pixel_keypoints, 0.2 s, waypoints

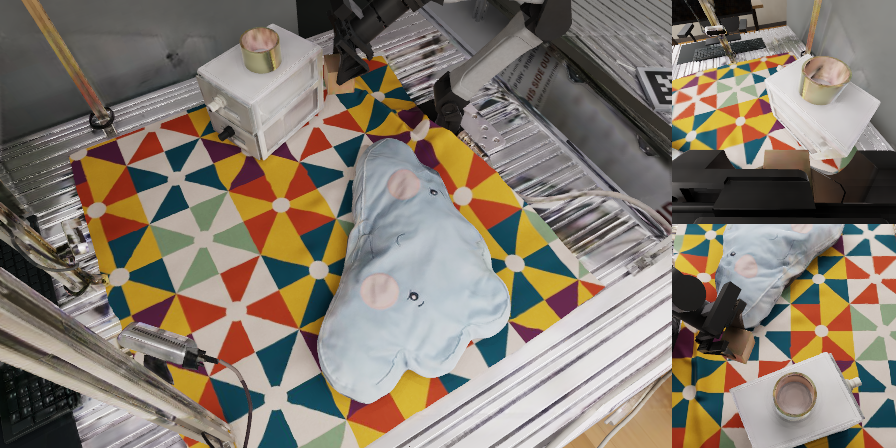R 8 -332 956, -74 44 50, -17 -85 50, 56. Camera 869, 1 -50 -87

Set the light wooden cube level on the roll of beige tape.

R533152406488218431487201412
